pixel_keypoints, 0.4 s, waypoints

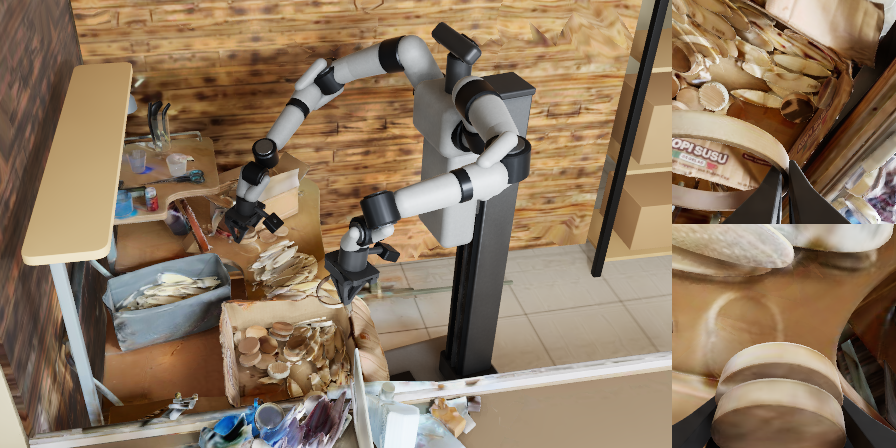R -253 29 2084, -16 76 63, -49 49 -72, 49. L 21 153 1553, -12 84 53, 58 49 -65, 4. Camera 1267, 0 -83 -56

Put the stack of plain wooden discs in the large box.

R418438454413492446408498460 L518540500513616501508608499
